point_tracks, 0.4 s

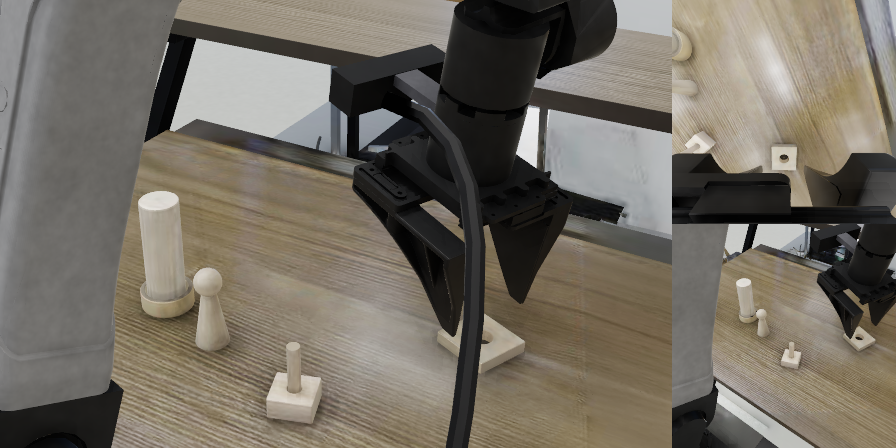R 104 54 623, -10 79 60, 80 -29 52, 63. Camera 402, 0 -86 -51
0: (526.7, 156.6, 0.551)
1: (441.6, 322.8, 0.602)
2: (528.1, 282.6, 0.644)

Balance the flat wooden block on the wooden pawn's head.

0: (521.2, 191.4, 0.561)
1: (438.9, 351.6, 0.613)
2: (524.1, 309.9, 0.655)
